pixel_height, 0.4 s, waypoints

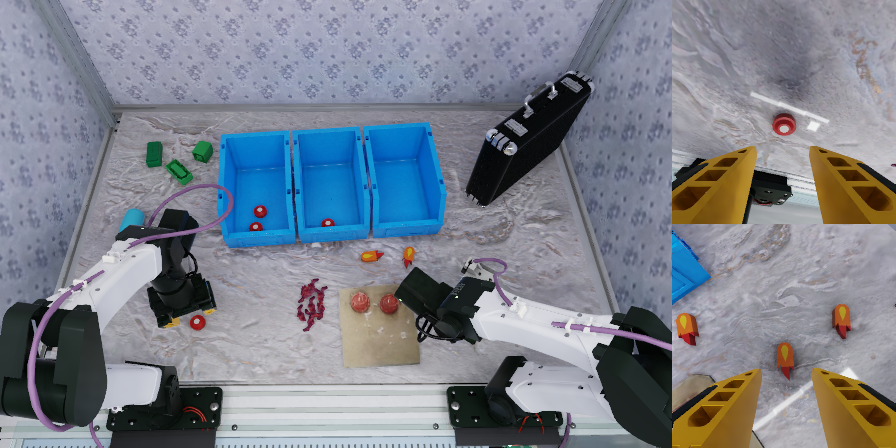R 241 881 341, 33 82 46, 83 -2 -56, 50. L -280 881 327, 2 100 -9, 93 1 37, 51. Camera 934, 0 86 52, 100 0 0

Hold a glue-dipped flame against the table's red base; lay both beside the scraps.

R459310031501497501499 L195317030502500500499
